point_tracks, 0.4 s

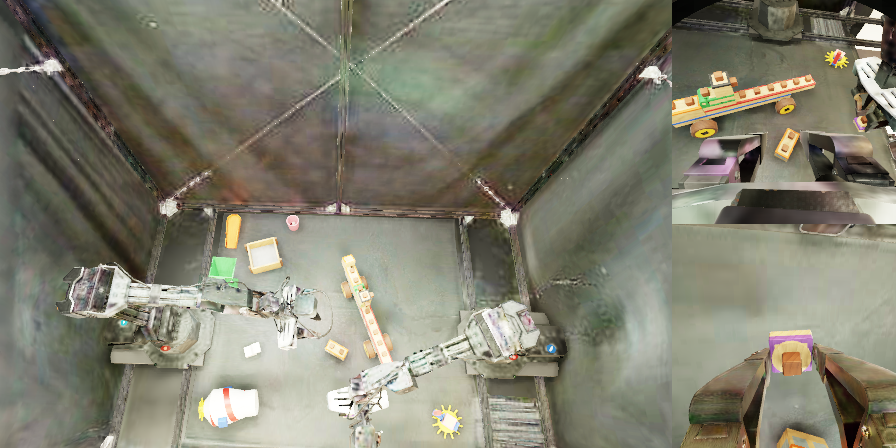R 36 494 1057, -19 65 74, -98 -5 -21, 30. L -49 264 1027, 72 39 57, -3 84 -54, 33. Camera 1244, 2 -44 -90
0: (360.3, 395.1, 0.969)
1: (358.7, 409.7, 1.062)
2: (340.5, 410.6, 1.052)
10: (279.8, 314.0, 0.959)
11: (316.5, 336.5, 1.013)
12: (317.7, 316.3, 1.041)

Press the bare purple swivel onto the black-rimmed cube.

0: (363.9, 389.5, 0.951)
1: (348.6, 411.8, 1.025)
2: (341.4, 410.2, 1.021)
10: (294.4, 315.3, 0.987)
11: (336.5, 329.4, 1.030)
12: (335.4, 312.3, 1.055)
